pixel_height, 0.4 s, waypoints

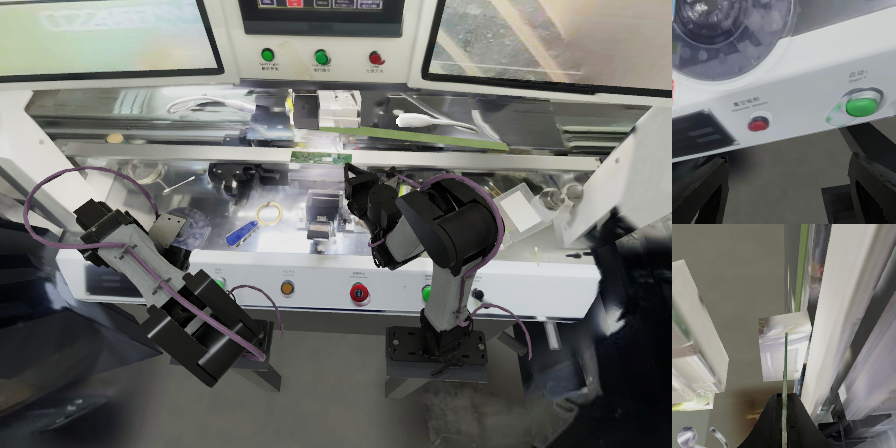R 25 716 546, -38 8 92, 0 100 -9, 2. L -358 753 325, -2 96 28, 96 9 -27, 63. Camera 857, -1 87 49, 100 1 0

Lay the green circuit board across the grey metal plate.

R328171193512461494498 L204215220496549509501
